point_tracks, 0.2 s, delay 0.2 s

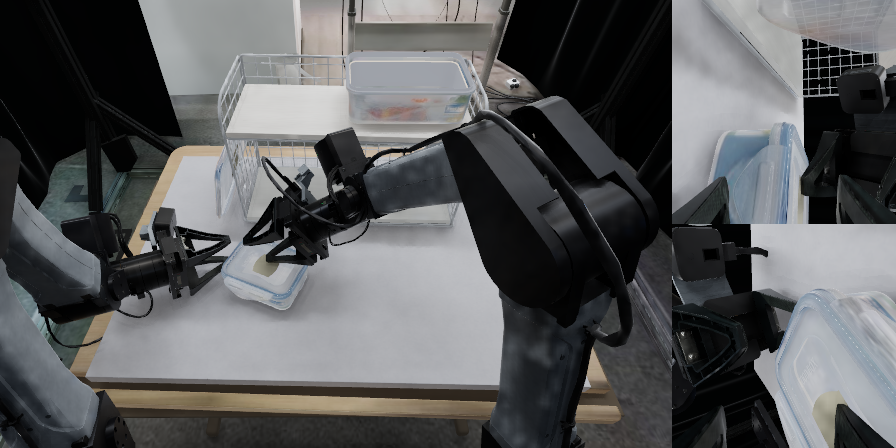R -114 35 610, -87 39 31, 48 53 70, 53. L -188 46 643, 86 -24 45, 21 -65 -73, 54. Camera 565, 0 -66 -75
0: (329.2, 216.3, 0.574)
1: (247.3, 234.4, 0.585)
2: (276.3, 257.6, 0.636)
10: (141.9, 273.5, 0.589)
11: (221.2, 237.9, 0.616)
12: (221.5, 265.0, 0.670)

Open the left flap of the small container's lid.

0: (331.6, 229.6, 0.585)
1: (253.1, 249.7, 0.602)
2: (283.2, 272.6, 0.649)
10: (156.3, 278.3, 0.591)
11: (234.9, 243.0, 0.620)
12: (235.1, 273.4, 0.669)
